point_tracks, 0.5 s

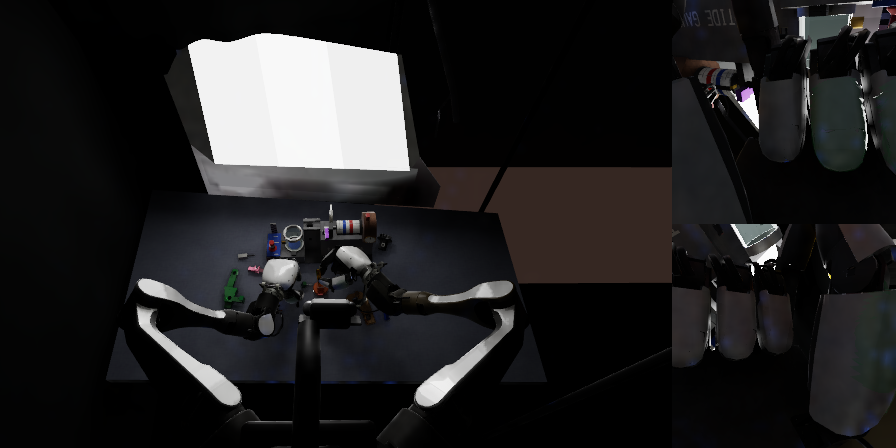R -41 152 1165, -97 25 7, 19 84 -50, 8, tips 30 89 67, 32 55 71, 19 75 5, 35 73 -7, 50 72 -24. L -109 182 1218, 74 15 65, -11 -93 34, 26, tips 38 -104 66, 38 -52 68, 19 -76 8, 34 -73 -5, 46 -74 -24. Camera 1137, 2 -57 -82
0: (362.3, 267.0, 1.157)
1: (320.6, 272.9, 1.172)
2: (322.3, 281.8, 1.158)
3: (0.030, 0.089, 0.067)
4: (0.032, 0.055, 0.071)
5: (0.019, 0.075, 0.005)
6: (0.035, 0.073, -0.007)
7: (0.050, 0.072, -0.024)
10: (264.8, 283.0, 1.139)
11: (298.7, 277.7, 1.225)
12: (299.9, 293.0, 1.210)
13: (0.038, -0.104, 0.066)
14: (0.038, -0.052, 0.068)
15: (0.019, -0.076, 0.008)
16: (0.034, -0.073, -0.005)
17: (0.046, -0.074, -0.024)

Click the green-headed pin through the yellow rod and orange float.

0: (363.2, 267.8, 1.160)
1: (322.1, 275.6, 1.175)
2: (323.3, 281.9, 1.165)
4: (0.032, 0.055, 0.072)
10: (263.6, 280.5, 1.141)
11: (297.5, 278.8, 1.228)
12: (298.9, 295.8, 1.202)
